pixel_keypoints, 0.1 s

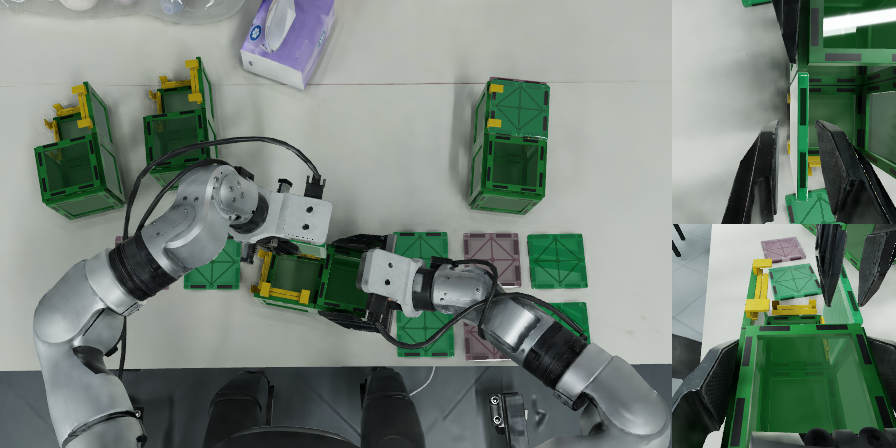R -3 66 788, -89 -7 45, 19 -96 23, 81. L -48 20 801, 45 30 84, -19 95 -24, 22. Camera 860, 0 -24 -97

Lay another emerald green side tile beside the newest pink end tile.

R592601506494636510507535507 L406478501459536505462514498
